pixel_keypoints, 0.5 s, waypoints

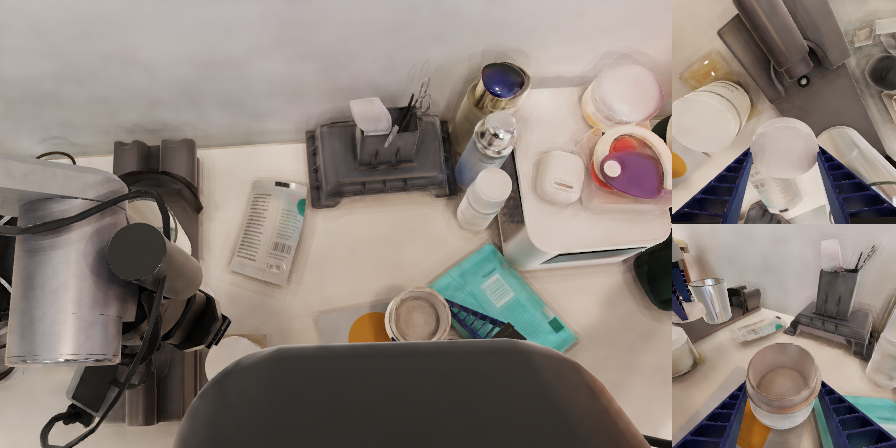R 91 107 670, -64 -65 41, 76 -63 18, 65. L -161 90 667, 0 27 96, -87 -47 13, 62. Camera 741, 0 -27 -96

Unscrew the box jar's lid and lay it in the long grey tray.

R695792496589687501638627496 L298603535304612526359648531
